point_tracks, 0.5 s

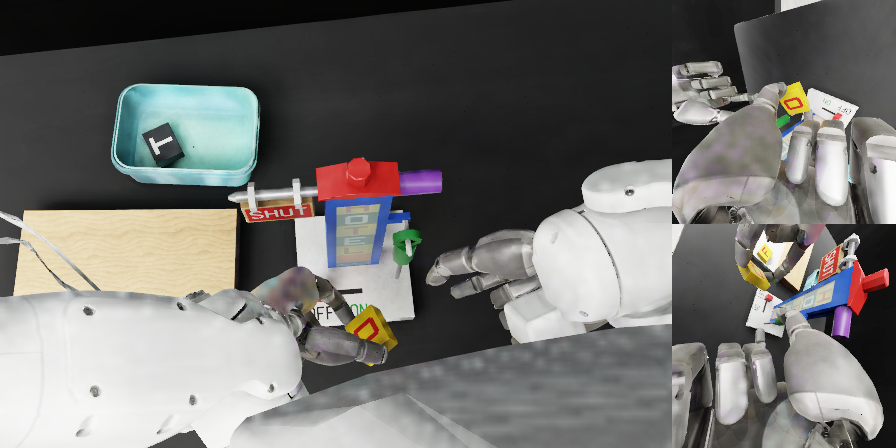R 105 58 699, -80 26 53, -60 -35 -72, 33, tips -47 -75 198, -46 -119 199, -24 -79 96, -4 -83 91, 16 -88 80. L 23 110 710, 63 43 65, -51 -41 76, 45, tips -48 68 199, -48 124 199, -25 76 99, -5 79 94, 14 82 84. Camera 871, 0 -31 -95
0: (574.5, 254.7, 0.635)
1: (462.6, 294.2, 0.718)
2: (434.6, 277.3, 0.679)
3: (-0.047, -0.075, 0.198)
4: (-0.046, -0.119, 0.199)
5: (-0.024, -0.079, 0.096)
6: (-0.004, -0.083, 0.091)
7: (0.016, -0.088, 0.080)
10: (273.6, 293.5, 0.632)
11: (342.4, 322.6, 0.735)
12: (379.0, 359.0, 0.685)
13: (-0.048, 0.068, 0.199)
14: (-0.048, 0.124, 0.199)
15: (-0.025, 0.076, 0.099)
16: (-0.005, 0.079, 0.094)
17: (0.014, 0.082, 0.084)

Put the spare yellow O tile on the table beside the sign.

0: (568.4, 261.8, 0.631)
1: (458.4, 305.3, 0.713)
2: (428.8, 287.4, 0.675)
10: (285.8, 292.6, 0.628)
11: (354.9, 324.6, 0.729)
12: (390.7, 355.3, 0.683)
14: (-0.048, 0.125, 0.199)
